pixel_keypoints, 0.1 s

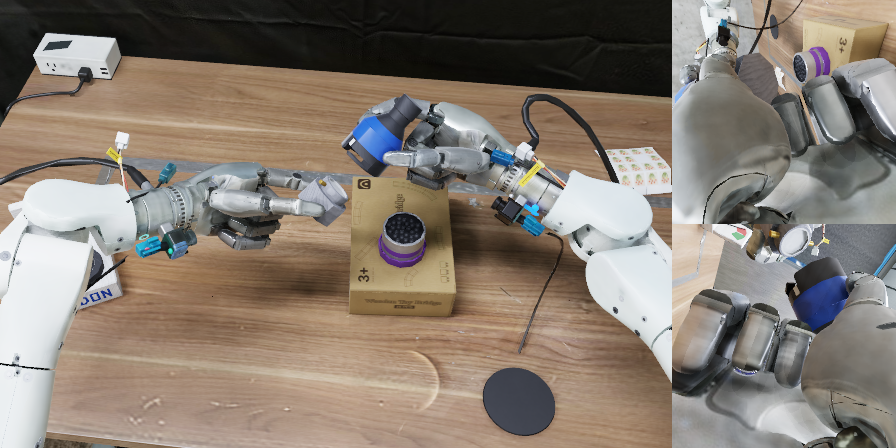R 52 -89 776, -92 26 -30, 39 63 -67, 54, tips -47 -135 234, -45 -201 235, -13 -144 130, 6 -146 130, 25 -150 123. L -20 -19 799, 95 31 -7, 15 -22 96, 48, tips -40 136 237, -41 193 237, -12 143 138, 9 144 134, 28 149 125. Camera 849, 0 -60 -80

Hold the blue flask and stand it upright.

R634351500539373482550396519t500500500i500500500 L399427504496458467492462525t500500500i500500500
